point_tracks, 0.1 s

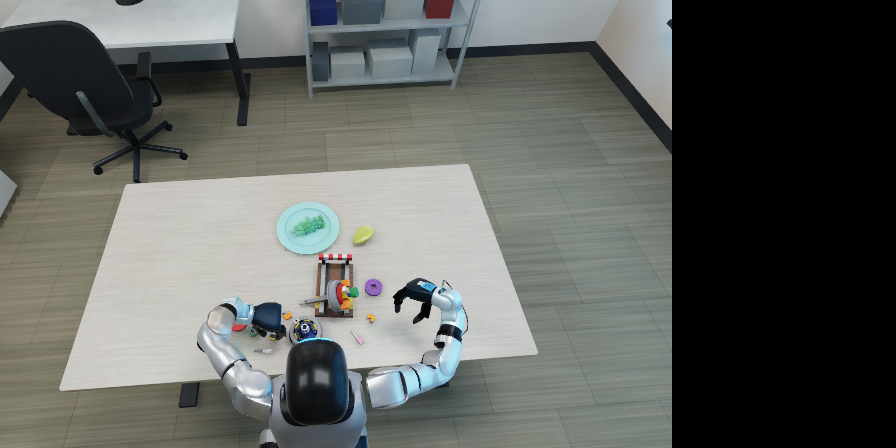R 209 271 1102, -48 87 10, -81 -48 35, 45, tips -56 55 113, -54 108 120, -62 49 36. L -204 349 1167, -2 65 76, 98 17 -12, 28, tips 2 63 124, 2 100 130, 42 42 54. Camera 1215, -1 -56 -83
0: (426.5, 280.5, 1.091)
1: (415.9, 321.3, 1.091)
2: (397.0, 309.1, 1.114)
3: (-0.056, 0.055, 0.113)
4: (-0.054, 0.108, 0.120)
5: (-0.062, 0.049, 0.036)
10: (266.7, 317.4, 1.076)
11: (278.7, 336.4, 1.164)
12: (264.0, 333.2, 1.170)
13: (0.002, 0.063, 0.124)
14: (0.002, 0.100, 0.130)
15: (0.042, 0.042, 0.054)

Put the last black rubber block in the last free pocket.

0: (426.7, 280.5, 1.090)
1: (416.7, 321.8, 1.090)
2: (396.4, 308.6, 1.114)
4: (-0.054, 0.107, 0.120)
10: (267.2, 317.7, 1.082)
11: (280.3, 336.5, 1.171)
12: (263.7, 332.7, 1.178)
14: (0.002, 0.099, 0.130)
